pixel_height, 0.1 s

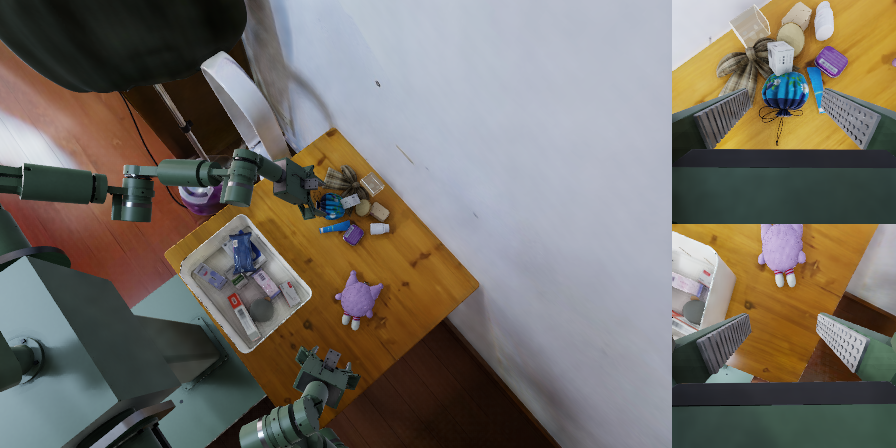R -7 1067 -27, 11 97 23, 90 0 -43, 77. L -34 1159 406, 47 88 2, 4 0 -100, 83. Camera 1239, 0 96 28, 100 0 0

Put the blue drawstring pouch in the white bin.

R332359173500500500502 L323199079499499500502
